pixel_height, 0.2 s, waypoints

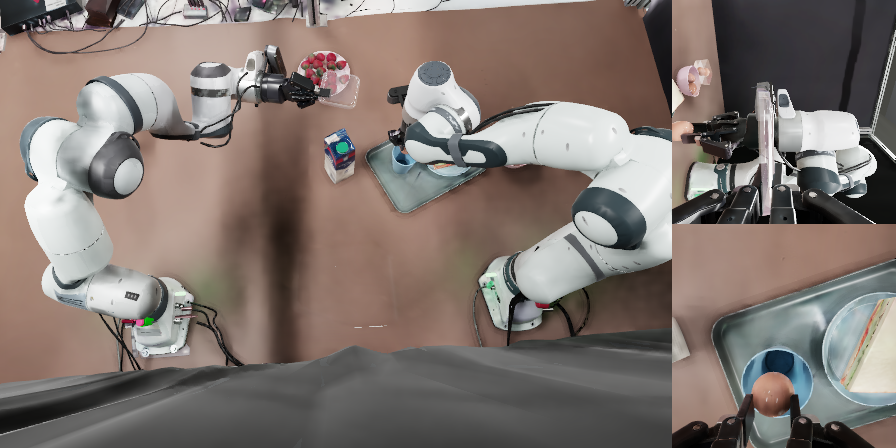R 203 1130 544, 0 100 0, 98 0 18, 32. L -34 971 613, 98 -10 -18, -10 -100 2, 9. Camera 1304, -1 97 26, 100 1 0

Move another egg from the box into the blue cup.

R408149150500500500468 L326094333500500500491
